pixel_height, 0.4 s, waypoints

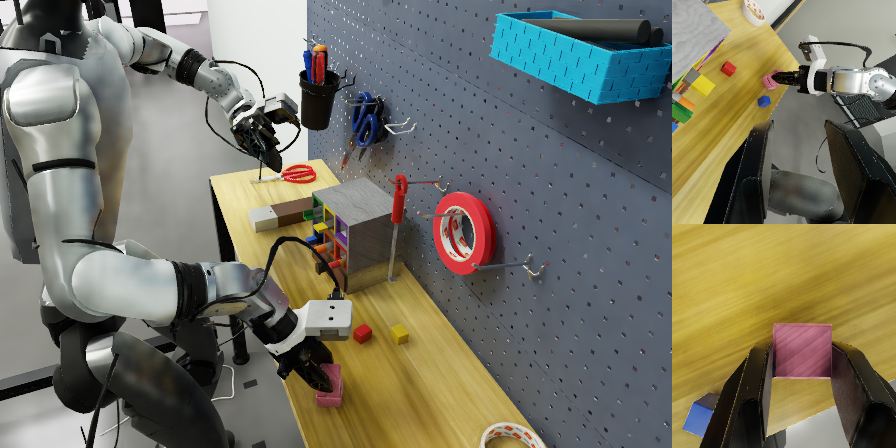R -9 565 487, 56 83 -4, -8 1 -100, 30. L -106 391 784, 43 30 -85, -48 -72 -50, 32. Camera 605, 0 55 84, 100 0 0

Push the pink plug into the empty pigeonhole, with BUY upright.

R302301135538477475488 L271163215500500500501
